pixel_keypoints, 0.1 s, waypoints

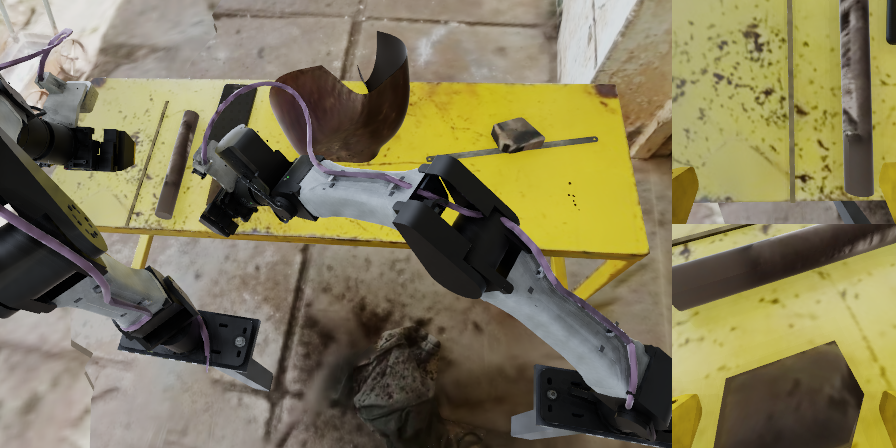R -196 -55 835, -64 1 76, 43 -82 37, 94. L -385 -113 762, 12 -1 99, 99 5 -12, 94. Camera 728, -9 -44 -89

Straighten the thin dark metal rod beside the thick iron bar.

R424446496372494496406413498 L208376500295397501231394500
